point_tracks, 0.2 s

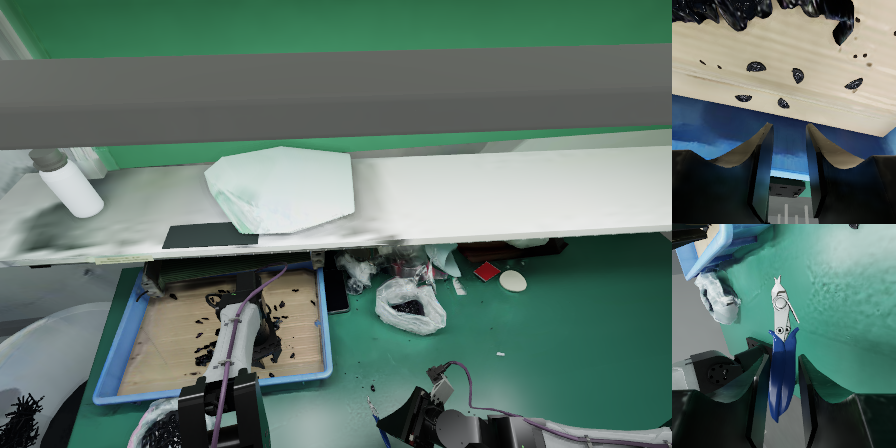R 107 422 658, -72 3 70, 55 65 53, 23. L -168 336 772, -1 63 78, 91 -32 27, 26. Camera 866, 0 -68 -73
0: (441.0, 451.5, 0.574)
1: (382.1, 421.2, 0.646)
2: (391.6, 427.7, 0.669)
10: (259.2, 343.9, 0.679)
11: (276.9, 355.8, 0.778)
12: (258.8, 364.0, 0.766)

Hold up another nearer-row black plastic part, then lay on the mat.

0: (441.0, 451.5, 0.574)
1: (384.7, 422.9, 0.653)
2: (389.1, 425.9, 0.663)
10: (258.5, 343.9, 0.686)
11: (277.8, 358.3, 0.782)
12: (259.3, 366.3, 0.770)
